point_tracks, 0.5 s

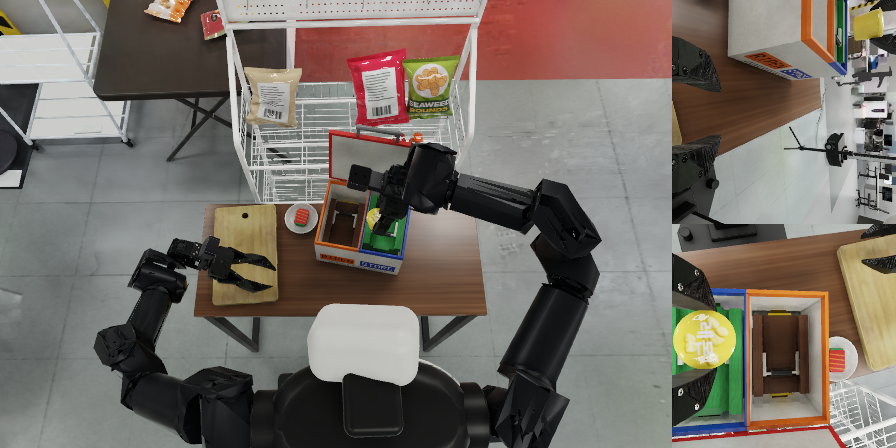R 105 -11 1206, -22 33 92, 19 -91 37, 55. L -176 147 1279, 90 31 31, -19 91 -37, 47. Camera 1347, -1 -38 -93
0: (392.3, 202.6, 1.095)
1: (374.5, 233.1, 1.192)
2: (379.2, 206.6, 1.220)
10: (228.6, 265.3, 1.243)
11: (268.3, 289.6, 1.267)
12: (274.2, 266.2, 1.292)

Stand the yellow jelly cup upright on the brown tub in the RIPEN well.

0: (368.6, 198.3, 1.108)
1: (352.8, 227.6, 1.206)
2: (357.5, 203.9, 1.231)
10: (228.6, 265.3, 1.242)
11: (268.3, 289.8, 1.267)
12: (274.3, 266.1, 1.292)
